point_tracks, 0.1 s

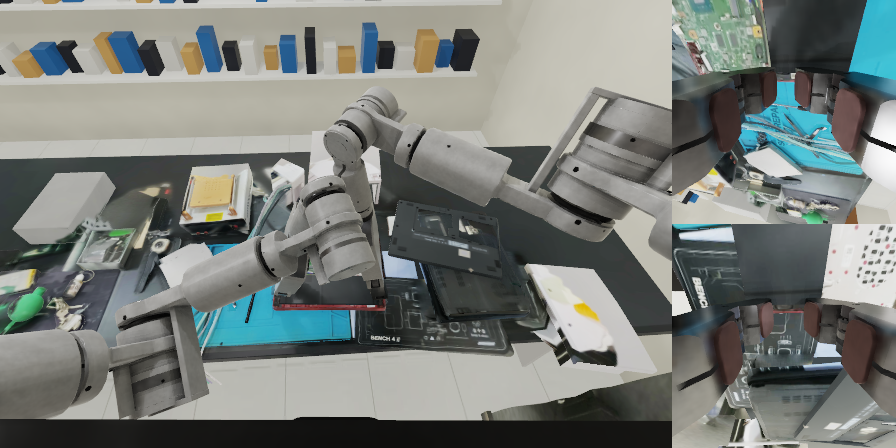R 114 159 825, 23 63 74, 4 -77 64, 43. L -146 142 831, -29 41 87, -11 89 -45, 29. Base. Camera 786, 0 -64 -77
0: (373.6, 260.3, 0.735)
1: (381.0, 296.9, 0.804)
2: (379.8, 275.0, 0.845)
10: (286.8, 264.8, 0.727)
11: (277.9, 287.7, 0.820)
12: (281.4, 269.6, 0.842)
base: (0.000, 0.000, 0.000)

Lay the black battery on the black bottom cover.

0: (373.9, 257.7, 0.729)
1: (381.3, 294.7, 0.798)
2: (380.0, 272.8, 0.838)
10: (286.2, 262.3, 0.720)
11: (277.4, 285.6, 0.813)
12: (280.9, 267.5, 0.835)
